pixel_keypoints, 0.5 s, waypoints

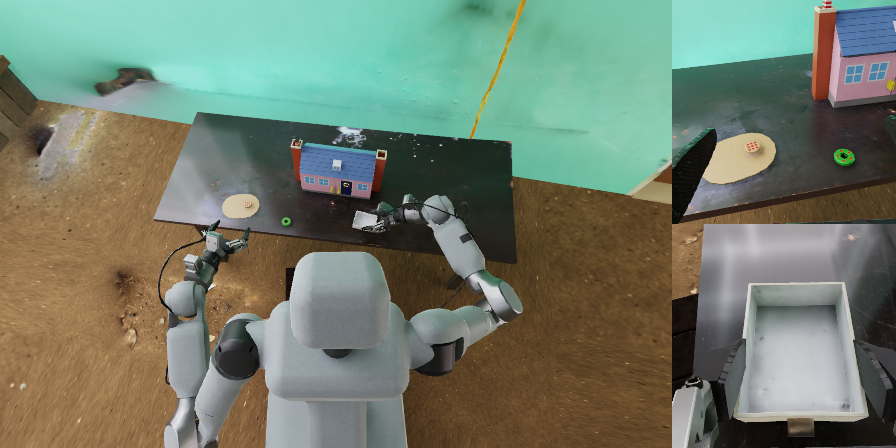R 113 -10 1407, -74 12 66, 26 -85 45, 64. L -329 -1 1190, 27 -68 69, 96 23 -14, 100. Camera 1274, 1 -47 -88

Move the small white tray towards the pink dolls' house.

R533492497506510499510486495
